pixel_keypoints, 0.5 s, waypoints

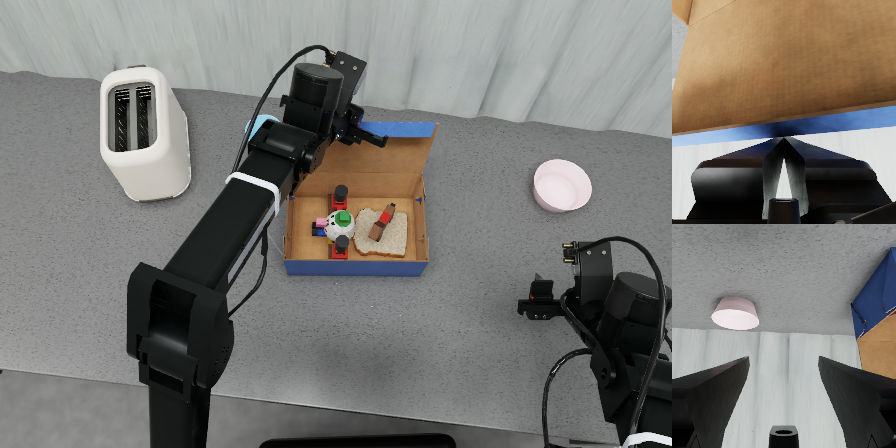R 340 86 779, -1 -37 93, -100 0 -1, 60. L 22 -181 819, 36 -38 85, -88 -43 18, 0. Camera 956, 1 -40 -92

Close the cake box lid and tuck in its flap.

R758649500748584500694584500 L483441498509395492520403492
